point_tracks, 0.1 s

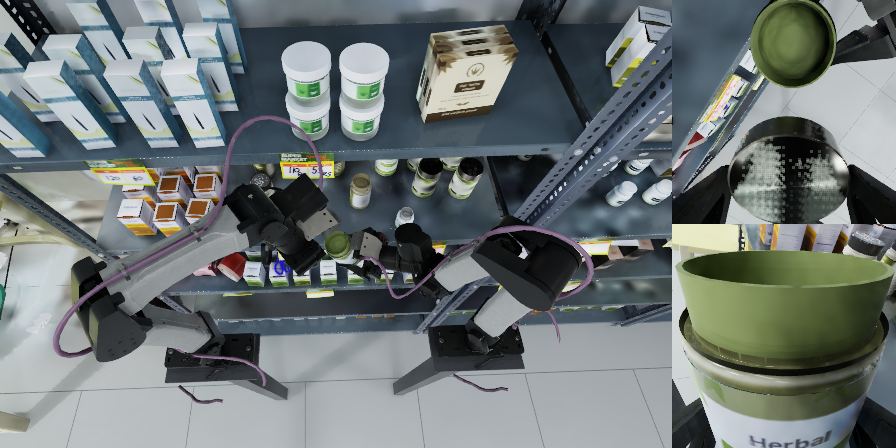R 28 67 897, -88 -10 46, 24 -94 25, 66. L -64 59 778, 24 32 92, 61 69 -40, 63. Camera 905, 0 -48 -88
0: (394.0, 258.6, 0.842)
1: (343.1, 268.4, 0.887)
2: (351.3, 235.0, 0.908)
10: (285.1, 235.1, 0.668)
11: (317.2, 266.1, 0.762)
12: (294.8, 238.0, 0.795)

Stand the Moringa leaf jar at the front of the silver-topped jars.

0: (394.7, 259.4, 0.834)
1: (343.5, 268.9, 0.873)
2: (348.3, 240.3, 0.891)
10: (298.4, 232.1, 0.665)
11: (328.8, 260.7, 0.760)
12: (310.4, 236.5, 0.789)
